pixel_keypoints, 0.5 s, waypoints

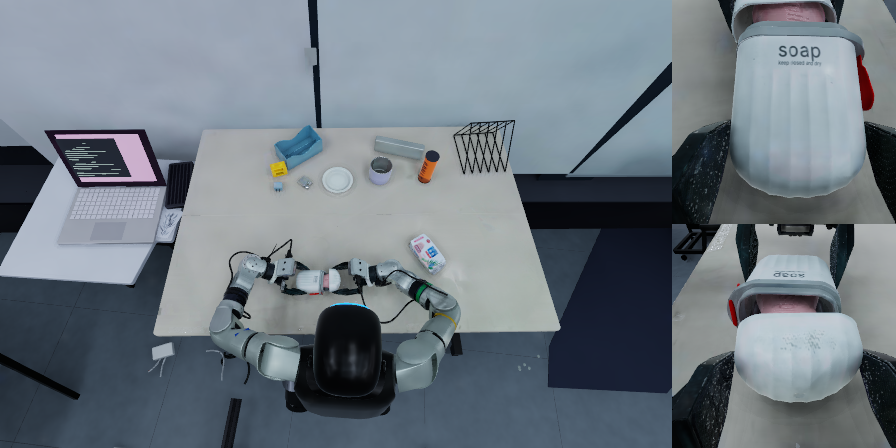R -2 167 1057, -95 18 27, -3 -87 49, 67. L -92 168 1057, 86 30 42, -7 88 -48, 67. Camera 1071, 0 -46 -89

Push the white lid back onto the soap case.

R535576500497595509497573489 L431570499468595509470573490
